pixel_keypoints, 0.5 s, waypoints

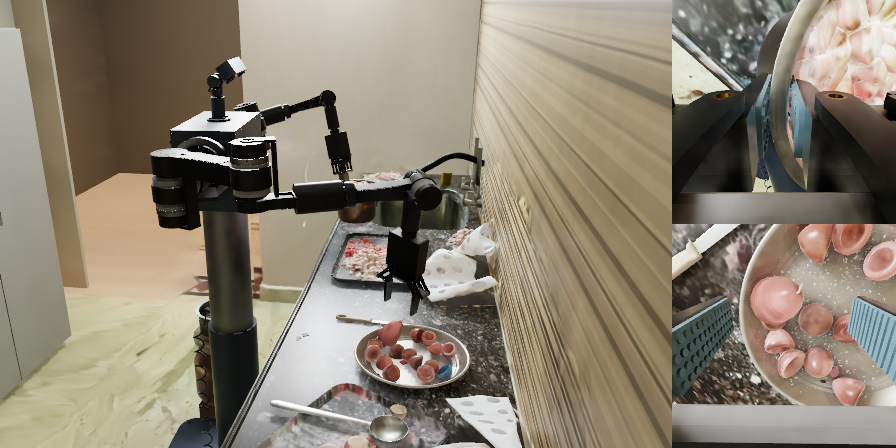R 165 208 1563, -5 88 47, 73 35 -59, 75. L 38 -153 2404, 20 98 10, 60 -4 -80, 11. Camera 857, 0 -94 -34

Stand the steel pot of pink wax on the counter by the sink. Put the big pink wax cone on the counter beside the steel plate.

R569562500549608501580634498 L501413520509456522506456518
